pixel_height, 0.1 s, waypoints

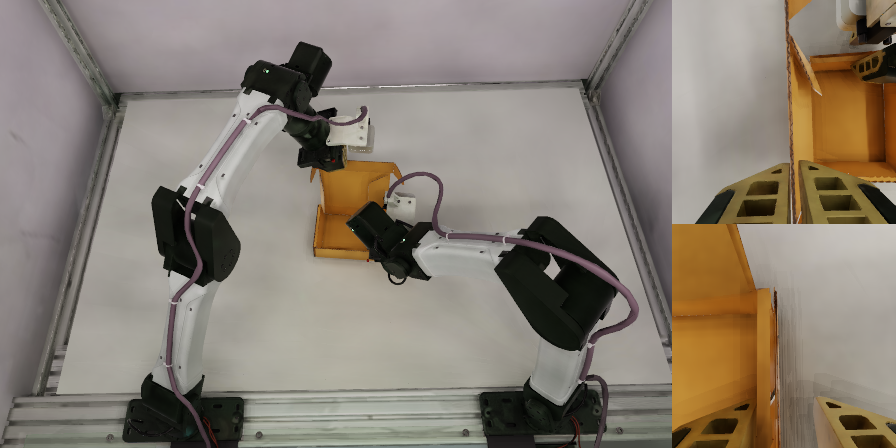R 88 912 470, 4 80 60, 99 2 -10, 25. L -12 764 555, 46 88 5, -9 10 -99, 1. Camera 943, -2 87 48, 100 3 0

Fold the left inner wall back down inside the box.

R390238033500499502501 L341161179499500501499
